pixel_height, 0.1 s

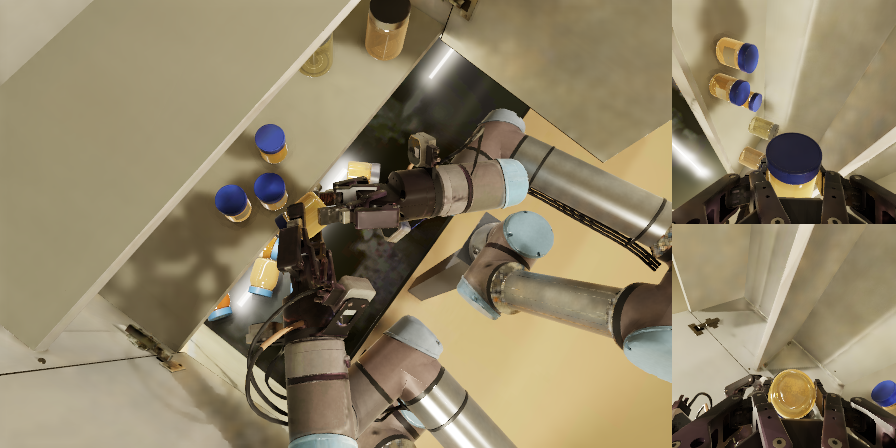R -21 580 170, -96 -19 -20, -28 74 61, 52. L -41 585 157, -9 16 98, -35 -93 12, 53. Camera 1420, 0 97 25, 100 0 0

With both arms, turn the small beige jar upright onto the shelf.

R321210835492503522460 L306217836492504522459
